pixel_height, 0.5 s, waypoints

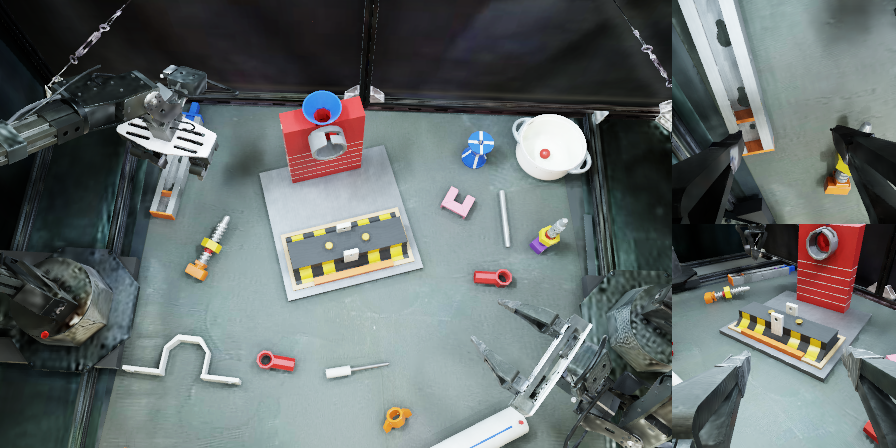R 216 781 149, -77 6 64, 64 -3 77, 60. L -262 851 423, 1 100 1, 95 -1 -30, 59. Camera 943, 0 93 36, 100 0 0

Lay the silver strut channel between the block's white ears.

R492323162500500500500 L162173075499483501501
